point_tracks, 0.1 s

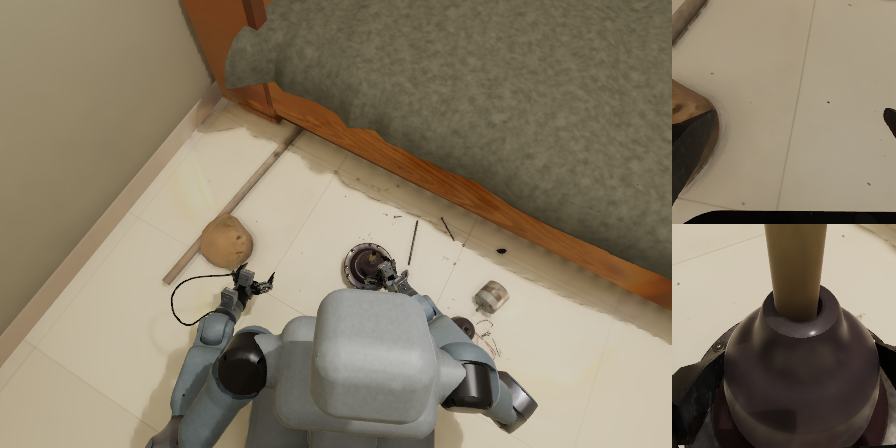R 131 146 1437, -47 -45 76, 82 -53 19, 92. L -262 152 1316, 28 -51 81, 94 30 -13, 101. Camera 1515, 1 -33 -94
0: (388.4, 279.6, 1.345)
1: (358.4, 270.3, 1.426)
2: (382.1, 254.0, 1.447)
10: (245.0, 290.0, 1.219)
11: (277.3, 273.0, 1.308)
12: (245.4, 262.1, 1.324)

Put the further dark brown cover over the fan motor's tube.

0: (387.6, 280.2, 1.353)
1: (362.2, 267.9, 1.438)
2: (377.0, 257.7, 1.452)
